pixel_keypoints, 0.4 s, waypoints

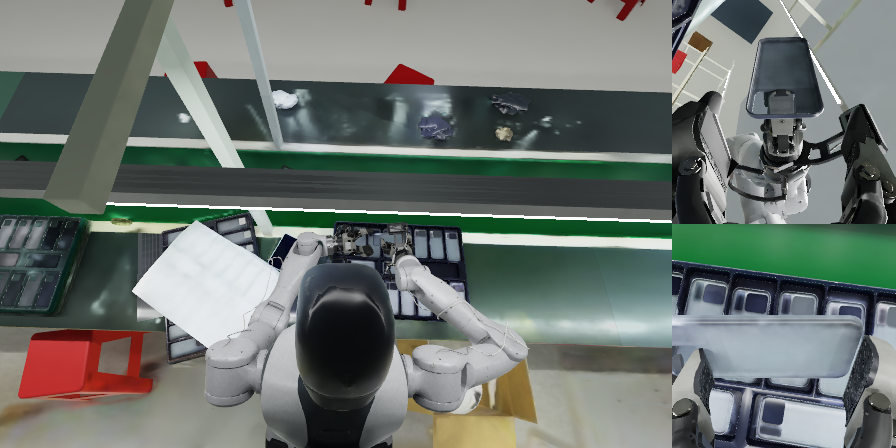R 225 59 1215, -9 -47 88, 99 -10 5, 93. L 138 63 1211, 99 -10 5, -7 -88 -47, 77. Camera 1323, 1 -37 -93

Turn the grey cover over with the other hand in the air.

R566548500548524501567521499 L513529502543510504544538500
